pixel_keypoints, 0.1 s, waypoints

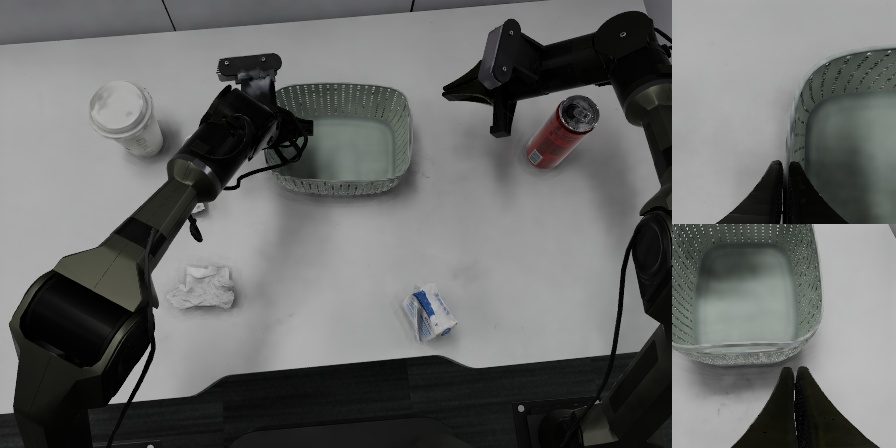R 159 -179 779, -75 6 66, 9 -98 19, 0. L -102 -138 828, 0 -13 99, 100 1 0, 2. Camera 859, 0 -26 -96

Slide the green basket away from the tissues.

R704273498617314499618293499 L423353503436357503425359502
